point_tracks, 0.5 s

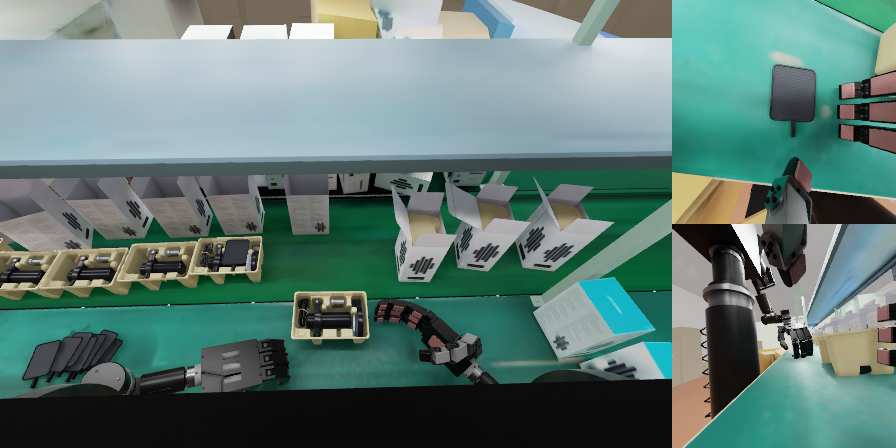R 194 324 757, -58 -70 -41, -71 20 67, 117, tips -38 85 166, 67 210 227, 65 235 200, 61 256 169. L -226 450 781, 55 83 6, -38 31 -87, 88, tips -28 -96 159, 5 -187 192, -1 -209 165, -1 -228 136. Base. Camera 938, 1 -61 -79
0: (431.1, 371.4, 0.806)
1: (435.3, 351.0, 0.711)
2: (388.5, 346.2, 0.803)
3: (-0.038, 0.085, 0.166)
4: (0.067, 0.210, 0.227)
5: (0.065, 0.235, 0.200)
6: (0.061, 0.256, 0.169)
10: (226.2, 355.4, 0.774)
11: (238.1, 408.9, 0.734)
12: (263.8, 376.0, 0.828)
13: (-0.028, -0.096, 0.159)
14: (0.005, -0.187, 0.192)
15: (-0.001, -0.209, 0.165)
16: (-0.001, -0.228, 0.136)
base: (0.000, 0.000, 0.000)

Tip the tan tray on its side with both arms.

0: (431.0, 371.3, 0.806)
1: (435.3, 350.9, 0.711)
2: (388.5, 346.1, 0.803)
5: (0.066, 0.235, 0.200)
10: (229.3, 354.7, 0.775)
11: (241.4, 408.0, 0.735)
12: (266.5, 375.4, 0.829)
13: (-0.027, -0.096, 0.159)
14: (0.005, -0.186, 0.191)
